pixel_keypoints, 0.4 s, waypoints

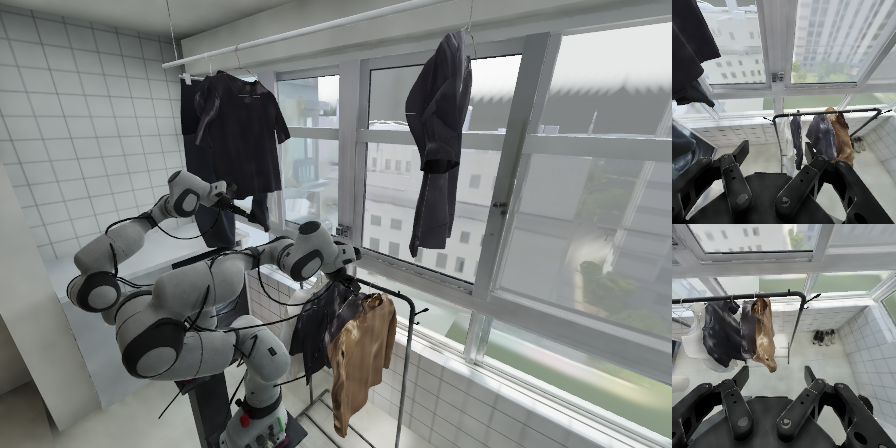R 44 249 1043, 36 69 63, 72 23 -65, 88. L -432 -42 1328, 55 40 73, 71 24 -66, 88. Camera 2101, 1 -94 -35

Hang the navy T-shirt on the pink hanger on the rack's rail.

L370444456402458455392451460
